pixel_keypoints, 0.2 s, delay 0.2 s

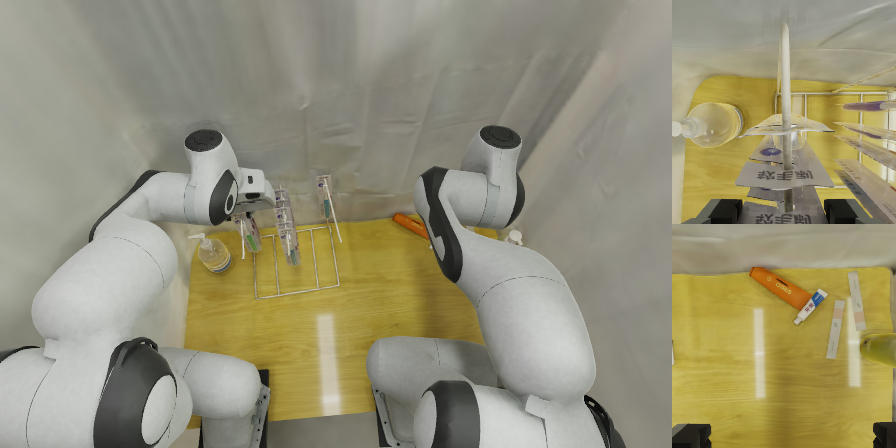R 287 -13 891, 1 49 87, 100 -7 3, 78. L -246 -22 945, 0 48 88, 99 -14 8, 41. Camera 1126, -1 -48 -88

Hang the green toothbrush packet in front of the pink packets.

R635449500599494500640490500 L391449498414487498393491498
